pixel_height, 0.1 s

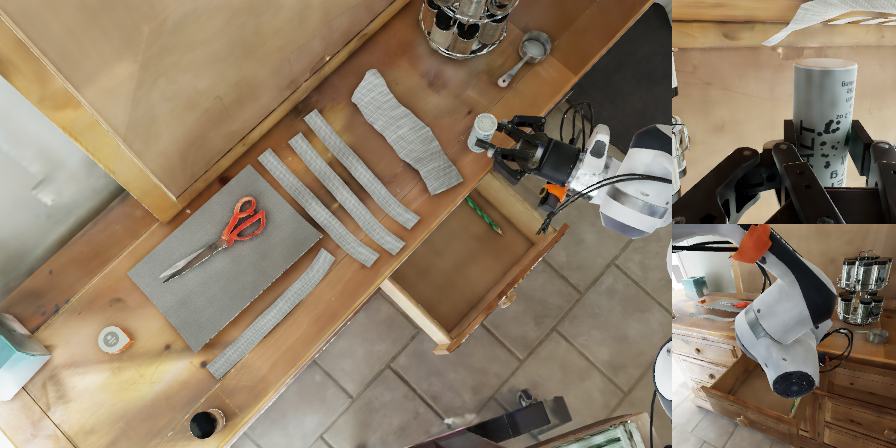R 281 1058 431, -90 8 43, -43 -1 -90, 39. Camera 1160, 0 97 24, 100 0 0

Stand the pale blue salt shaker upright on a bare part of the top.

R493121087511501513461
